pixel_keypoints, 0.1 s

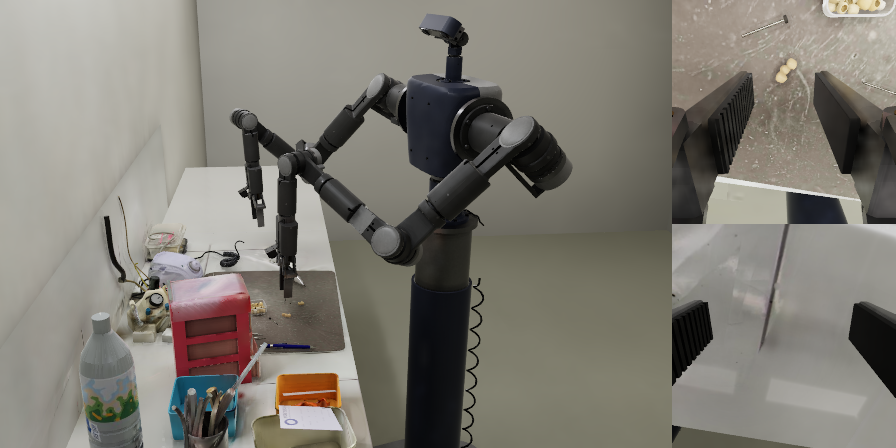R -253 -5 2283, 5 94 35, -31 -32 90, 74. L -130 169 1820, -4 93 36, -29 -35 89, 37. Camera 866, 0 -94 -34

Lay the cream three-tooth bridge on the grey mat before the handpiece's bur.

R420445500426504500420491500 L452542503451600500450612505
